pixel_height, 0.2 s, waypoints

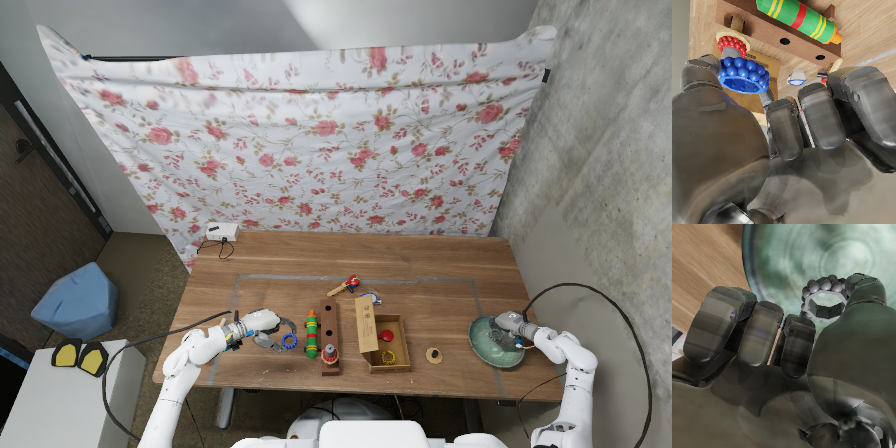R 611 1271 577, 9 100 -1, 2 -1 -100, 44, tips -61 -136 235, -60 -193 236, -29 -144 135, -8 -146 131, 11 -151 124. L -152 1120 489, 45 88 -15, 34 -2 94, 48, tips -72 138 224, -74 199 225, -32 151 125, -12 153 123, 9 160 116. Camera 1332, 0 75 67, 100 0 0

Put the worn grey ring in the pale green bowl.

R496338047499500500456t500500500m500500500 L288341212500500500453t500500500i500500500
